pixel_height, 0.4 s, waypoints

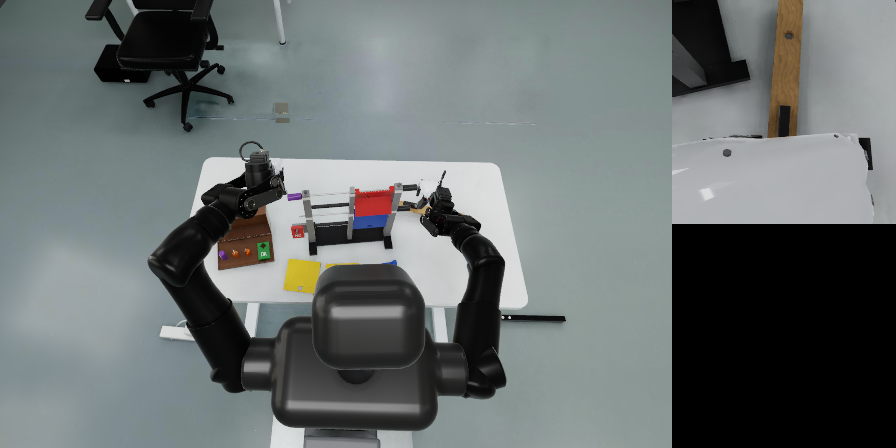R 282 1103 684, -47 87 16, 18 -8 98, 31, tips -54 112 197, -55 179 187, -64 128 153, -84 130 144, -104 131 134. L -155 864 583, 43 90 1, -20 8 98, 41, tips 39 120 193, 43 186 194, 56 130 159, 76 134 150, 96 137 141. Camera 1190, -1 88 47, 100 1 0

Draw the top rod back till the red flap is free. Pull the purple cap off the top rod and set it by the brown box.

R417200086499500500506t500501500i500499500 L290192326499515519498t500500500i500500500
